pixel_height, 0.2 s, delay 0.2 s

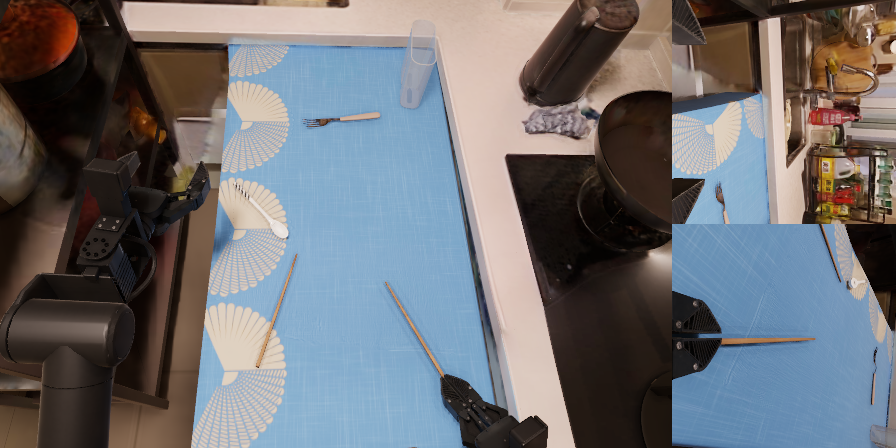R 265 818 96, -41 53 75, 88 1 48, 5. L -228 639 437, 14 27 95, 99 -3 -14, 108. Camera 843, 7 89 44, 100 -7 0

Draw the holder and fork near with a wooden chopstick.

R438341045496515526495
